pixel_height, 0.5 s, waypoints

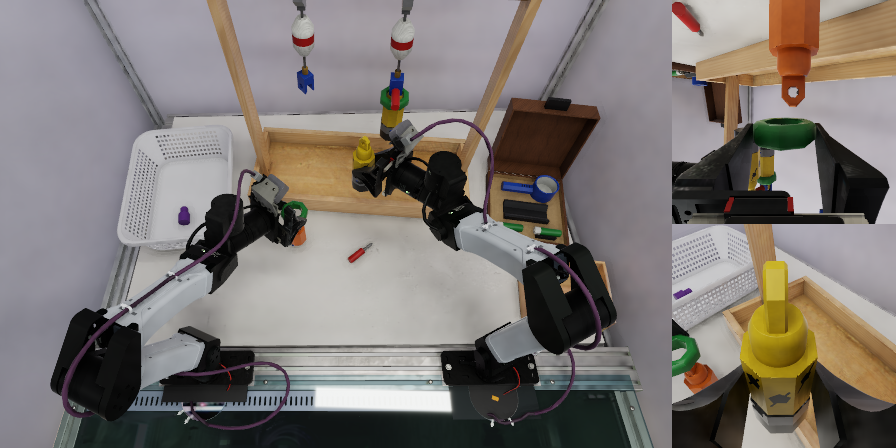R 42 708 553, -78 1 62, 62 4 78, 44. L -116 791 486, 65 29 70, -73 1 68, 62. Camera 948, -2 87 50, 100 2 0

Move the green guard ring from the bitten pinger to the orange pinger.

R365158261503512500486 L289211151505493498482
